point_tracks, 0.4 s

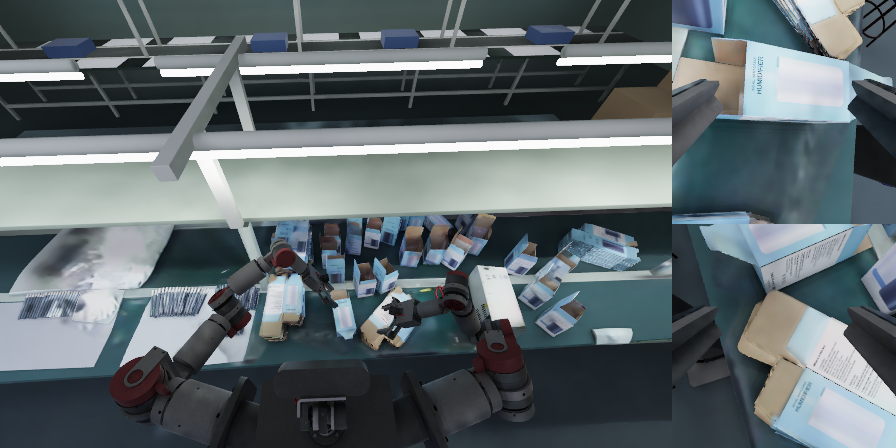R 175 380 1057, -51 42 75, 28 -75 61, 83. L -5 313 1128, 56 66 50, 19 49 -85, 82. Camera 1210, -1 -64 -76
0: (401.5, 315.4, 0.967)
1: (378.0, 333.4, 1.026)
2: (382.7, 308.3, 1.088)
10: (317.7, 282.9, 1.068)
11: (337.0, 307.8, 1.085)
12: (332.6, 290.1, 1.172)

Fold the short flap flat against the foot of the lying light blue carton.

0: (391.8, 318.7, 0.955)
1: (367.5, 338.0, 1.005)
2: (370.6, 311.7, 1.070)
10: (317.4, 282.8, 1.070)
11: (336.7, 307.7, 1.086)
12: (332.2, 290.1, 1.173)
